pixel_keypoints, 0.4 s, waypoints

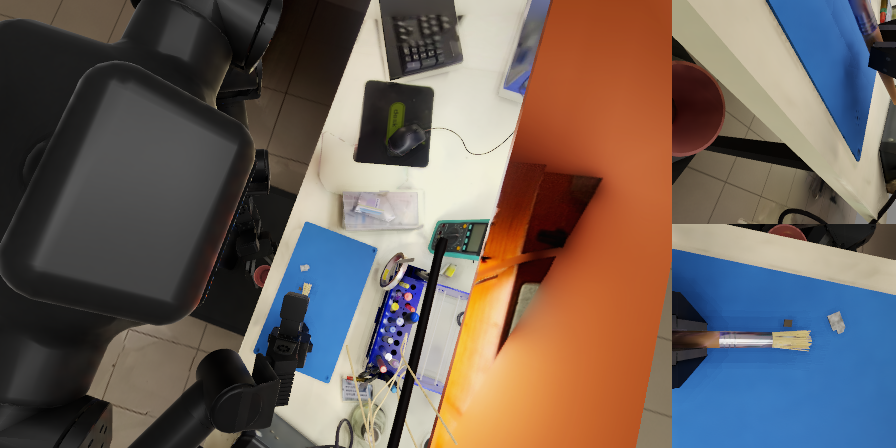R -89 234 888, 6 -12 99, 97 22 -3, 13. L -177 144 1025, 23 91 35, -96 26 -5, 53. Camera 952, 0 -17 -99

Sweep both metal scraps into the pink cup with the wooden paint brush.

R451688499458652499466656500 L418522500422587500443579500
